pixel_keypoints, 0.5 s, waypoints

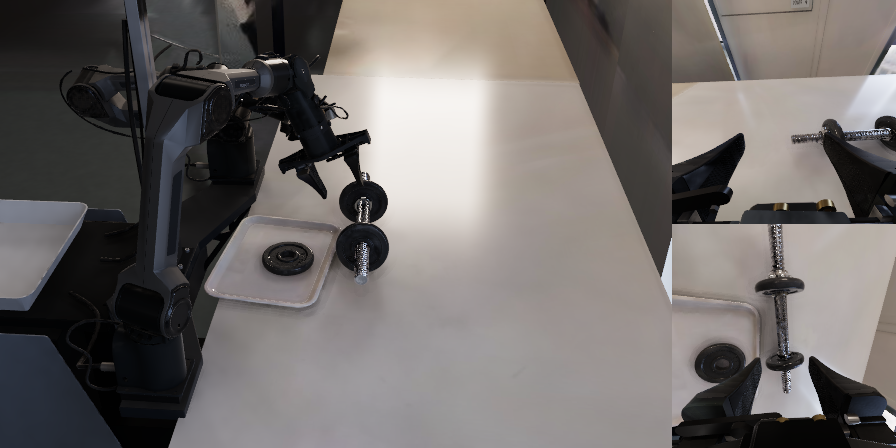R 8 -70 1418, 40 77 50, 91 -30 -28, 62. L -23 -202 1600, 93 33 15, -7 57 -82, 100. Camera 841, 0 -85 -53

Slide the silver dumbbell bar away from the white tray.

R474356514483451510523428513
